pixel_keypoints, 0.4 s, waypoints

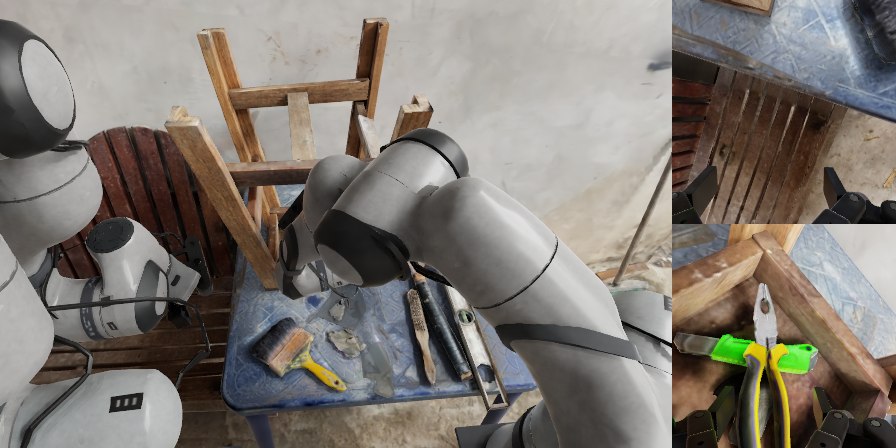R -54 28 1138, -11 10 99, 60 -79 14, 68. L -345 177 917, -1 47 88, 38 82 -43, 88. Camera 922, -1 -68 -73

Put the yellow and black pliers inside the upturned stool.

R493520418473554414492509430 L330589500355650499345582502
